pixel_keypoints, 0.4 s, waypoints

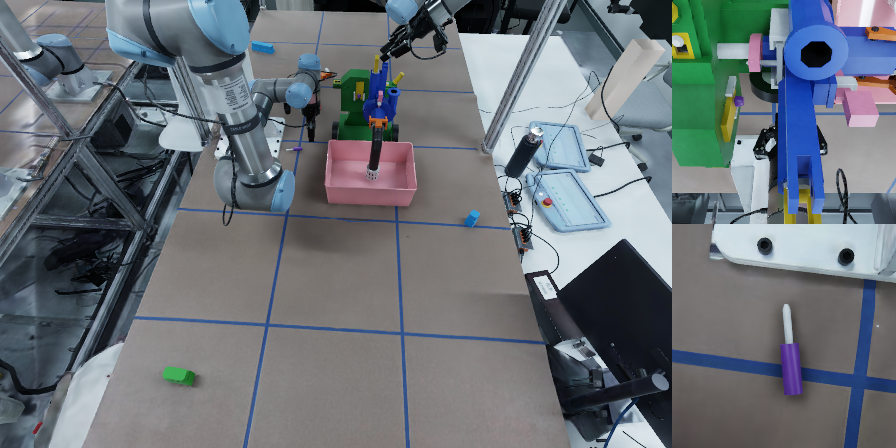R -100 -359 1403, -3 58 82, -6 -82 57, 49. L 154 -545 1109, -71 36 60, -6 82 -57, 44. Camera 1012, 0 -57 -82

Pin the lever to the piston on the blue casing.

R471350532467392529465378523 L579208500548256497548238502
